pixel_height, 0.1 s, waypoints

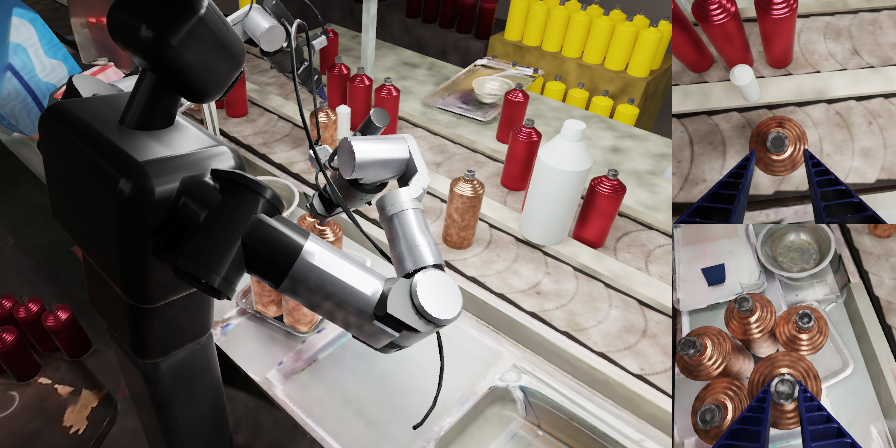R -19 684 896, -37 77 52, 81 0 58, 24. L -40 645 1389, 49 76 42, 65 -1 -76, 47. Camera 873, 0 62 79, 100 -1 0

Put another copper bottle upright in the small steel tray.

R323218187500499500476 L320097224500500500501
